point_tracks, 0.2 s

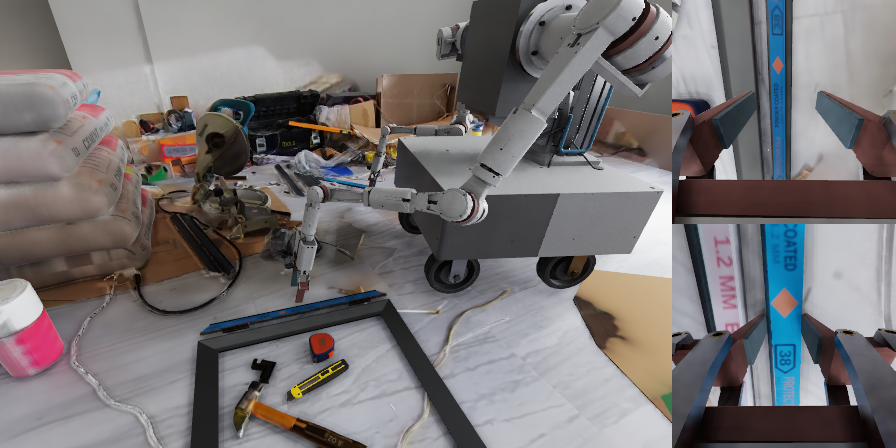R 200 -209 1836, -16 82 55, 45 -44 78, 38. L -117 203 984, -20 88 44, -29 -48 83, 65. Camera 733, 0 -87 -49
0: (376.7, 166.6, 1.770)
1: (370.0, 188.2, 1.813)
2: (373.8, 184.6, 1.858)
10: (302.9, 258.8, 0.932)
11: (294.0, 283.3, 1.019)
12: (299.4, 301.9, 0.949)

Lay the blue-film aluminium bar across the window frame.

0: (376.7, 166.6, 1.770)
1: (371.2, 187.0, 1.828)
2: (372.5, 185.8, 1.843)
10: (303.9, 260.5, 0.933)
11: (295.1, 285.0, 1.020)
12: (300.6, 303.6, 0.949)
